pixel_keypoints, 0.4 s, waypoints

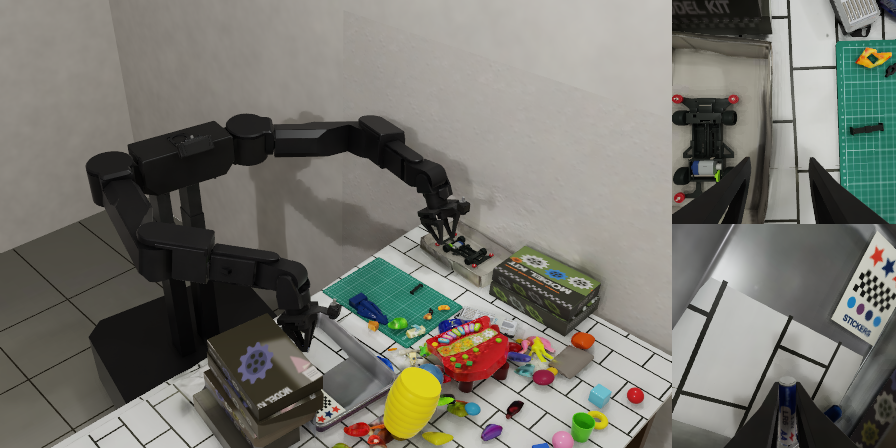R -72 282 1659, 17 95 27, -34 32 -89, 12. L 294 36 1922, 26 93 25, -75 36 -55, 44. Base. Camera 1225, 0 -83 -56

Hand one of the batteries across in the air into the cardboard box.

R455590485477647493472657499 L586464502580532485594531488 B500500500
